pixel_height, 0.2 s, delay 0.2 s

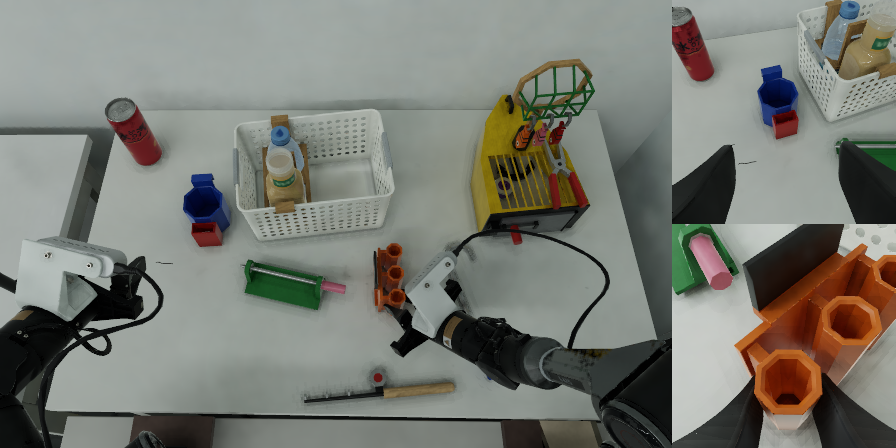R 83 815 255, -54 65 53, 70 0 71, 26. L -291 586 240, 18 57 80, 97 1 -23, 56. Camera 854, -2 90 44, 100 3 0

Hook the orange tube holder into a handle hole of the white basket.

R407291086506501495489 L114262268500500500499
